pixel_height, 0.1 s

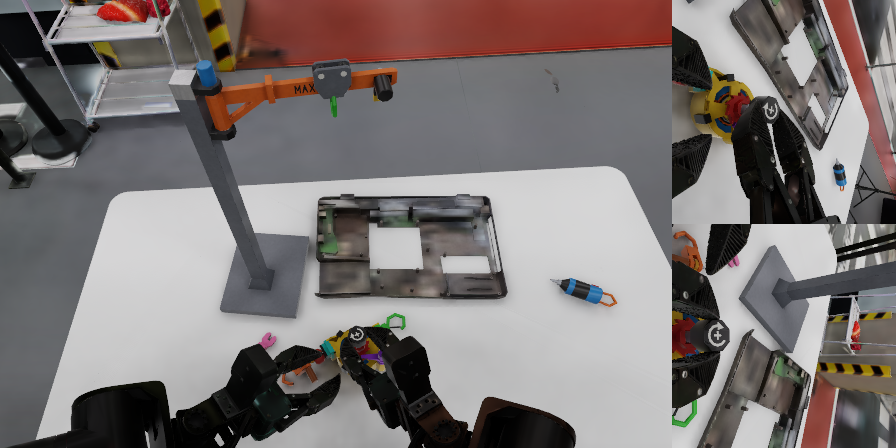R -1 747 281, -42 48 77, 88 2 47, 30. L -54 761 238, 64 56 53, 64 -1 -77, 43. Camera 845, -4 82 56, 100 5 0

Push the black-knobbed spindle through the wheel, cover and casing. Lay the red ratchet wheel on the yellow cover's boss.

R358339092500500500470 L327367084500500500501
